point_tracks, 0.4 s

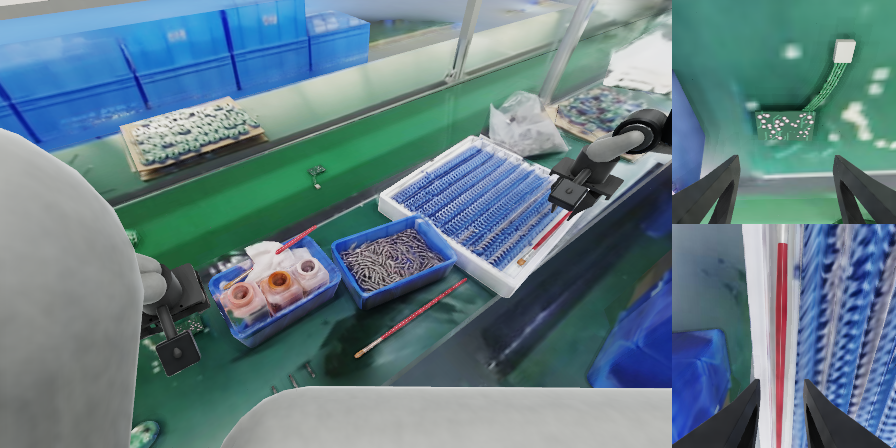R 455 -25 663, 0 71 70, -66 -52 53, 27. L -254 150 538, -9 56 83, -86 38 -35, 60. Base. Camera 539, 0 -70 -71
0: (596.4, 160.4, 0.579)
1: (575.8, 217.4, 0.651)
2: (551.5, 205.5, 0.676)
10: (152.8, 286.8, 0.439)
11: (153.7, 328.3, 0.524)
12: (204.0, 305.1, 0.552)
base: (0.000, 0.000, 0.000)

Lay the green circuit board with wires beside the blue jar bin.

0: (602.8, 150.5, 0.566)
1: (581.5, 209.7, 0.638)
2: (556.0, 197.6, 0.664)
10: (146.8, 278.3, 0.427)
11: (148.7, 322.0, 0.512)
12: (200.5, 298.5, 0.540)
